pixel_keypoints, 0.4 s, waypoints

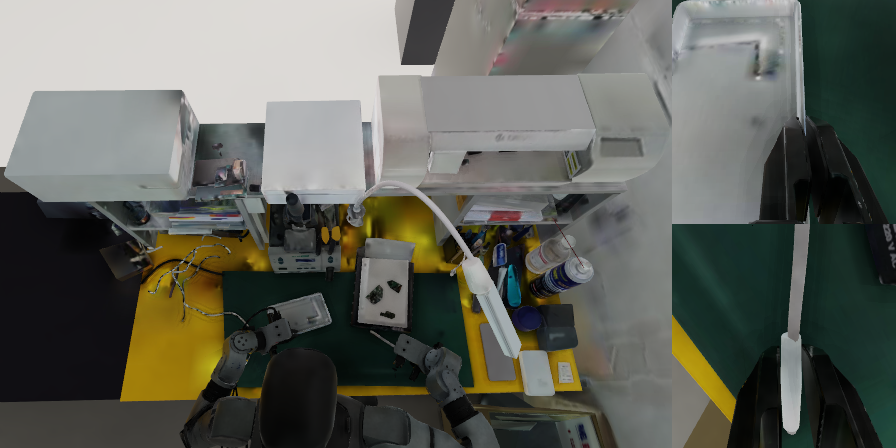R 203 351 1001, -21 29 94, 52 -78 35, 11. L -108 293 1032, 74 4 68, 31 87 -39, 2. Camera 1097, 1 -39 -92

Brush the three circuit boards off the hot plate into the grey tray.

R612663474588674476590662473 L424684458467698446467689443
